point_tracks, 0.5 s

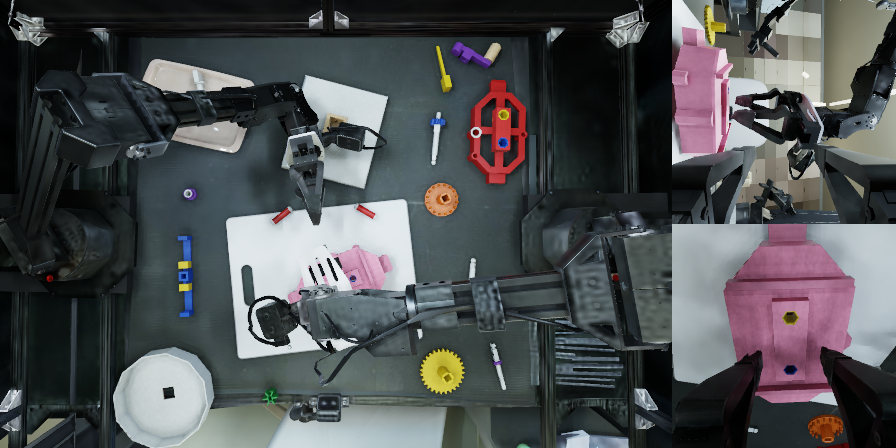R 4 109 613, 5 4 100, -37 -93 5, 45. L -34 -16 576, 27 93 -24, 1 -25 -97, 52. Camera 701, 1 -3 -100
0: (334.6, 298.1, 0.494)
1: (345.5, 303.4, 0.612)
2: (331.6, 268.8, 0.615)
10: (297.8, 149.5, 0.605)
11: (314.2, 207.6, 0.541)
12: (316.4, 219.7, 0.611)

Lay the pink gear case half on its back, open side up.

0: (334.3, 296.4, 0.508)
1: (341.5, 290.1, 0.627)
2: (337.3, 279.7, 0.628)
10: (297.8, 149.3, 0.603)
11: (314.0, 207.6, 0.540)
12: (316.3, 219.6, 0.609)
